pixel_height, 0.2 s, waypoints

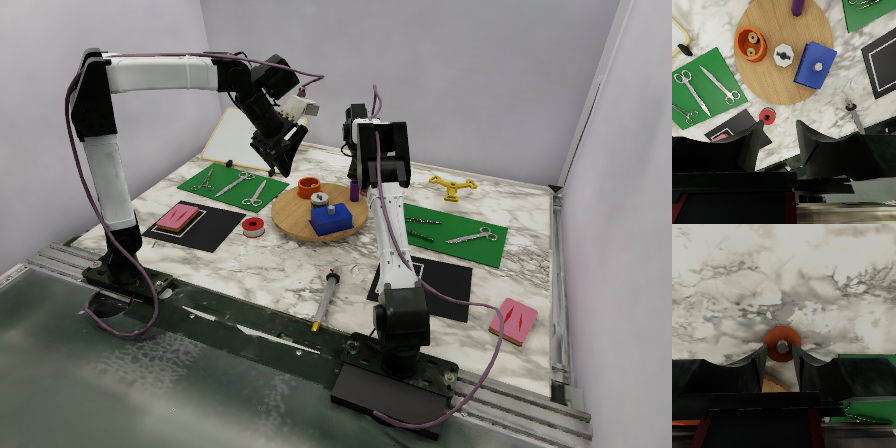R 94 640 1072, 26 77 58, 92 -1 -39, 42. L -129 480 881, 37 87 33, 65 2 -76, 55. Camera 673, 0 59 80, 100 0 0

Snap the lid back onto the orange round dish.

R369182034501500502499 L280165192500500500501
